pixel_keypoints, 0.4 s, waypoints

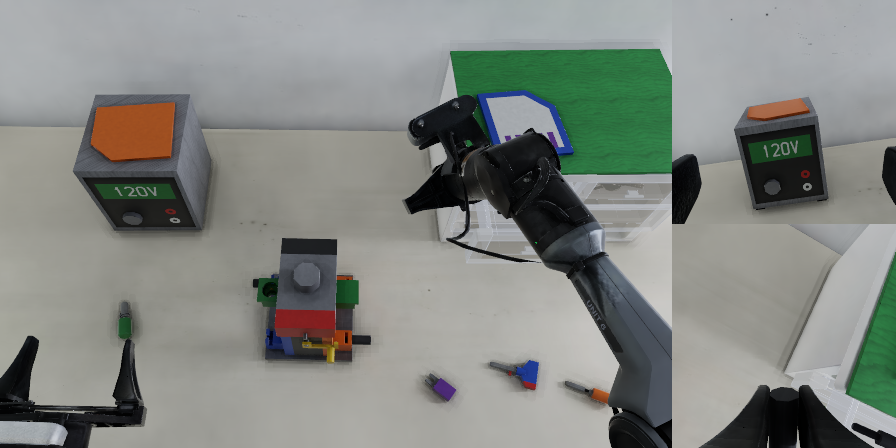R 153 -60 729, -7 -4 100, 90 -44 5, 14. L -292 144 614, 0 -89 45, 99 6 11, 99. Camera 865, 0 -51 -86

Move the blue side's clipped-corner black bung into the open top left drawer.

R697432515654449514668443513 L220856500
